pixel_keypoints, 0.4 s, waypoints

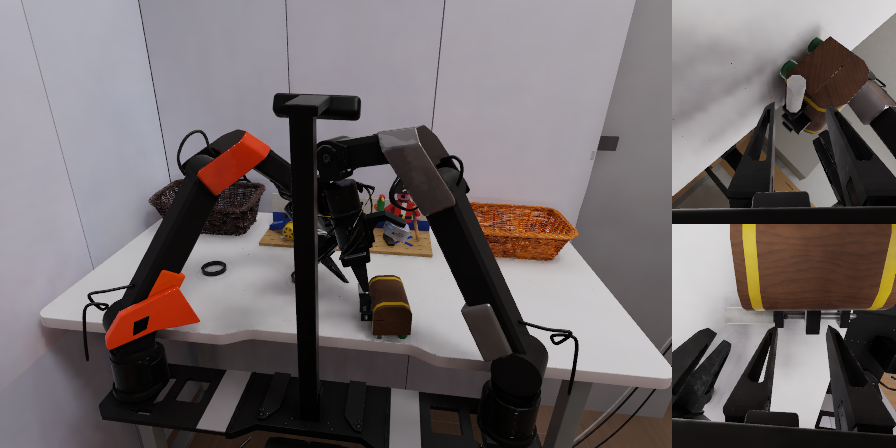R 55 111 814, 25 89 38, -3 39 -92, 35. L 32 104 898, 62 76 -21, 72 -65 -25, 36. Camera 520, 1 -91 -41

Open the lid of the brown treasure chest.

R508514488525584488526606495 L481509500526558500505586501
